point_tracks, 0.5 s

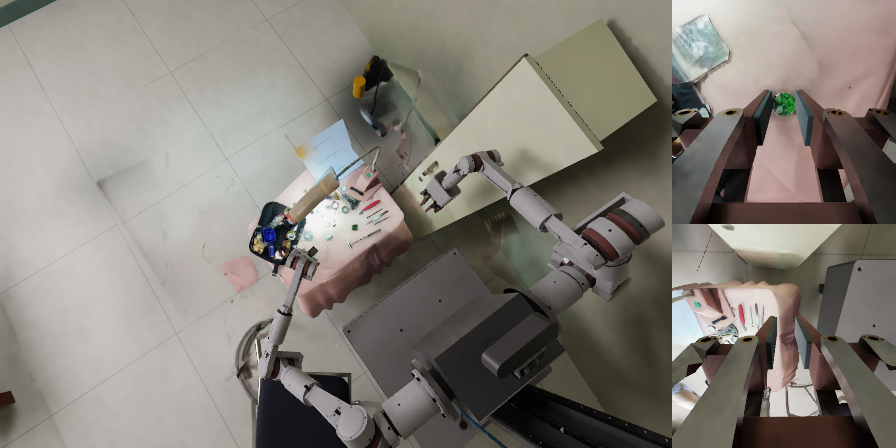R 307 -62 1203, -8 28 96, 58 80 -18, 19. L -95 139 1427, 15 7 99, 72 68 -16, 24. Camera 1436, 0 -24 -97
0: (439.0, 192.8, 1.088)
1: (422.6, 201.2, 1.207)
2: (429.8, 210.3, 1.199)
10: (305.4, 259.3, 1.308)
11: (316.2, 262.2, 1.423)
12: (308.5, 254.6, 1.430)

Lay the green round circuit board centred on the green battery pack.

0: (438.9, 192.8, 1.088)
1: (422.6, 201.0, 1.207)
2: (429.9, 210.3, 1.199)
10: (306.7, 257.0, 1.290)
11: (317.1, 260.1, 1.405)
12: (310.4, 253.3, 1.412)
